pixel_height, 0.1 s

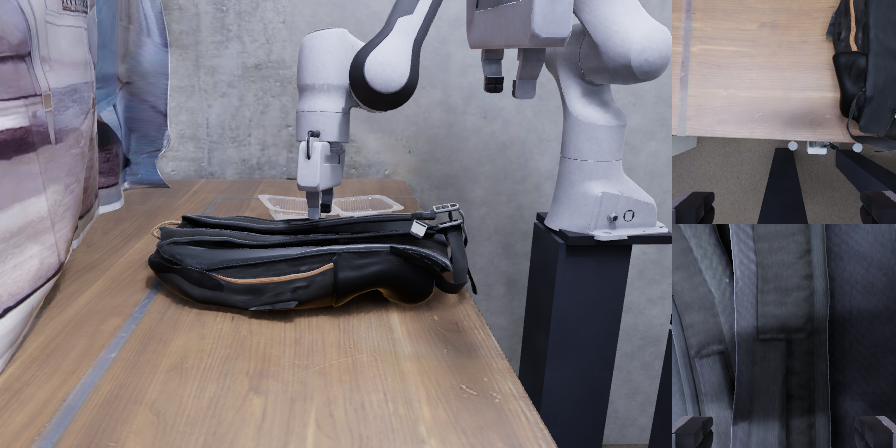R -25 249 934, -3 99 -16, 18 16 97, 78. L 175 31 611, 1 100 0, -5 0 100, 78. Camera 341, 0 28 96, 100 0 0

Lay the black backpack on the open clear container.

R319213087500500500500
